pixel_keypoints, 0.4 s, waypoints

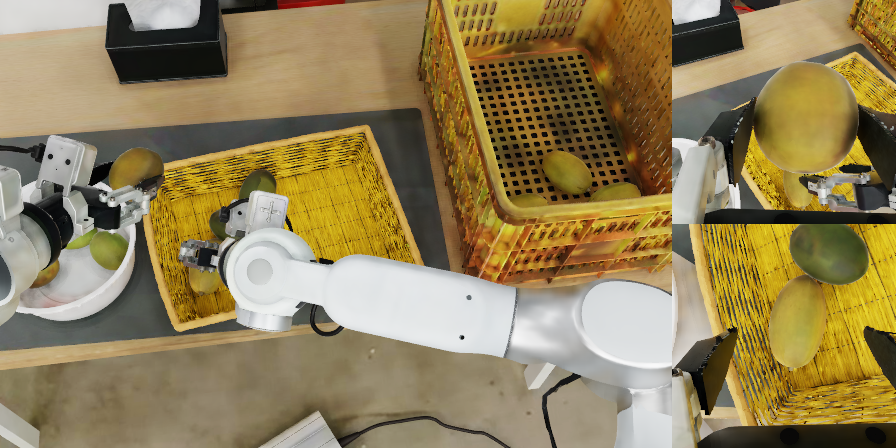R -171 46 992, -35 -3 94, 92 18 35, 83. L -235 -60 802, 32 -40 86, 94 28 -22, 60. Camera 1003, 0 -47 -88

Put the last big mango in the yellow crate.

R391574565341555558408573557 L237483501329437501277413499
